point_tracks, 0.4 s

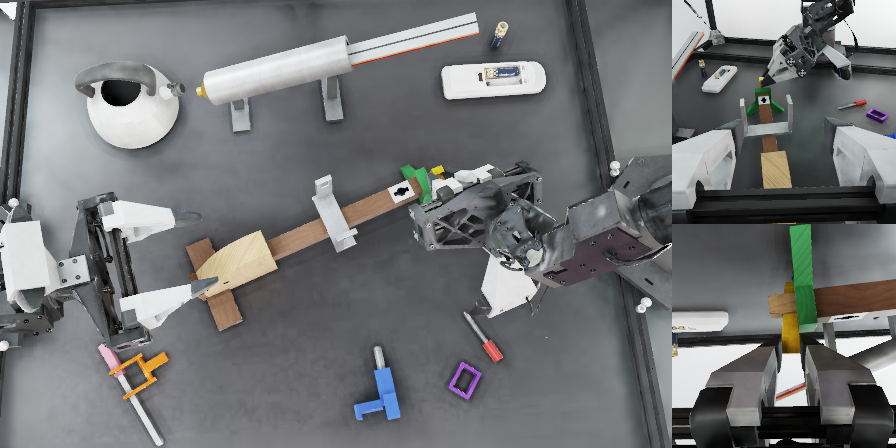R 131 -57 747, -35 -46 82, -91 36 -19, 14. L -140 27 607, 95 -25 20, 29 92 -26, 62. Camera 782, 0 -26 -97
0: (494.9, 221.8, 0.649)
1: (452.5, 173.7, 0.750)
2: (428.8, 183.1, 0.744)
10: (76.9, 281.7, 0.583)
11: (208.4, 288.5, 0.597)
12: (189.4, 213.2, 0.618)

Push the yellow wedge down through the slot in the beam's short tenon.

0: (494.7, 221.9, 0.650)
1: (457.5, 171.6, 0.752)
2: (423.3, 185.1, 0.743)
10: (76.9, 281.6, 0.583)
11: (208.5, 288.9, 0.596)
12: (189.4, 213.0, 0.618)
